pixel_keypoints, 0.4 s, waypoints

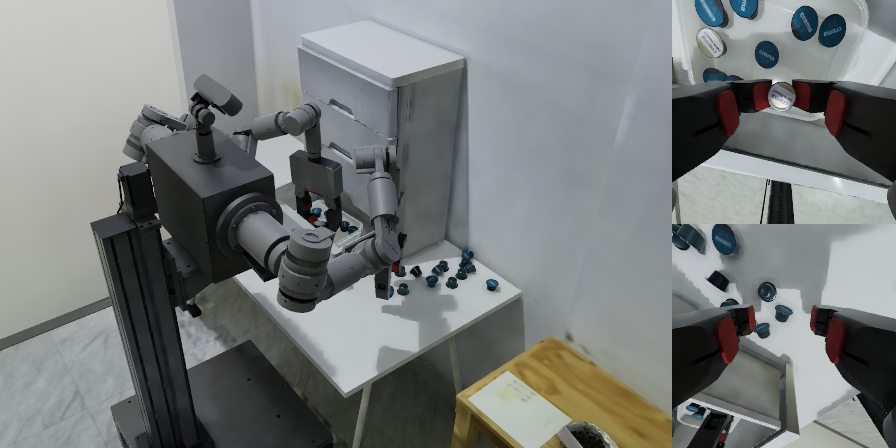R 162 174 1964, 3 78 62, -35 59 -73, 106. L -52 23 2171, 5 80 60, 78 34 -52, 3. Camera 1316, 0 -83 -56

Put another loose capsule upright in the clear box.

R553552510557577508547614511 L482476509486520510484517507
